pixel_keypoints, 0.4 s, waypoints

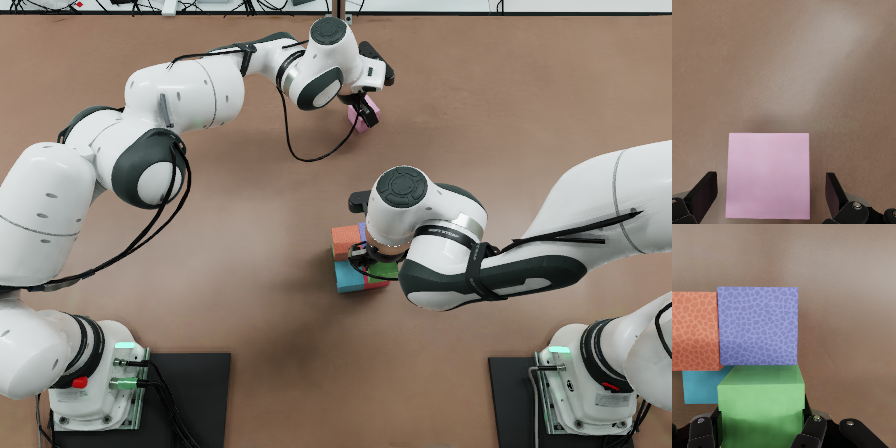R 96 84 937, 1 38 92, 99 -14 5, 59. L 67 -295 1165, 24 21 95, 54 78 -31, 89. Camera 1022, 0 -36 -93

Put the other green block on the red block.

R547533520533560520550556518 L518300505540357503515311505
